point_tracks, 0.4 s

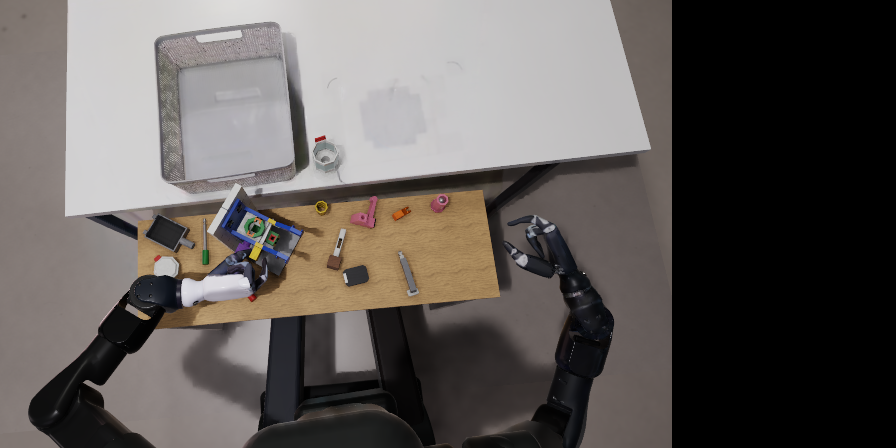R 318 19 892, -94 -20 -27, 24 -96 -13, 29, tips -55 88 160, -59 137 172, -48 91 112, -66 101 104, -85 106 97. L -164 68 1002, 47 -74 48, 86 50 -6, 25, tips -5 95 162, -6 147 169, 13 109 112, 26 107 111, 47 108 113. Camera 1061, -1 -22 -97
0: (562.1, 246.7, 0.924)
1: (505.0, 247.1, 0.895)
2: (512.7, 221.6, 0.889)
3: (-0.055, 0.088, 0.160)
4: (-0.059, 0.137, 0.172)
5: (-0.048, 0.091, 0.112)
6: (-0.066, 0.101, 0.104)
7: (-0.085, 0.106, 0.097)
10: (223.1, 304.5, 0.944)
11: (266.1, 262.4, 1.001)
12: (247.5, 251.4, 1.003)
13: (-0.005, 0.095, 0.162)
14: (-0.006, 0.147, 0.169)
15: (0.013, 0.109, 0.112)
16: (0.026, 0.107, 0.111)
17: (0.047, 0.108, 0.113)

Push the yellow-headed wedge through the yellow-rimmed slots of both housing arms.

0: (562.1, 246.7, 0.924)
1: (504.7, 248.2, 0.896)
2: (513.1, 220.4, 0.888)
3: (-0.055, 0.089, 0.160)
10: (214.2, 313.8, 0.909)
11: (260.4, 270.1, 0.965)
12: (238.2, 257.0, 0.968)
13: (-0.005, 0.096, 0.162)
